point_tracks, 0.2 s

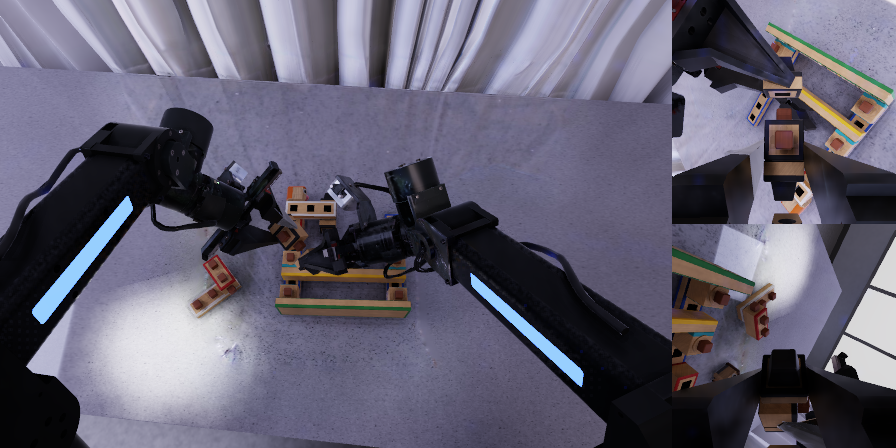R -36 52 562, -87 24 43, -44 2 -90, 31. L -79 11 572, 68 33 65, -65 68 33, 31. Camera 709, -2 -42 -91
0: (387.7, 241.5, 0.510)
1: (320.0, 257.9, 0.584)
2: (302.6, 261.4, 0.539)
10: (211.1, 201.4, 0.494)
11: (272.7, 242.9, 0.581)
12: (293.5, 219.7, 0.564)

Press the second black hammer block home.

0: (387.8, 238.7, 0.508)
1: (317.8, 254.2, 0.578)
2: (304.9, 257.3, 0.544)
10: (210.5, 199.8, 0.489)
11: (276.0, 237.9, 0.574)
12: (291.2, 220.7, 0.561)
